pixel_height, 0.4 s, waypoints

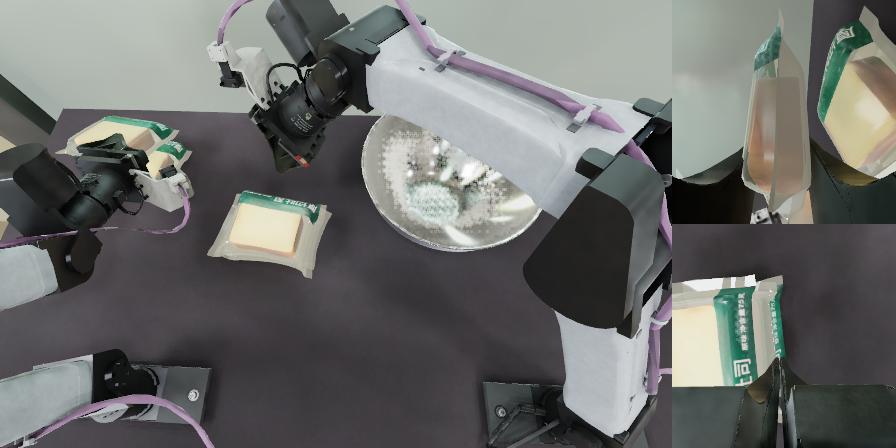R -99 424 283, -69 72 1, 28 25 93, 0. L -367 440 332, 12 36 92, -4 93 -36, 33. Camera 555, -2 92 39, 100 3 0

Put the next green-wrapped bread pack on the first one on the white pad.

R280165131500500500500 L133150087499511500498
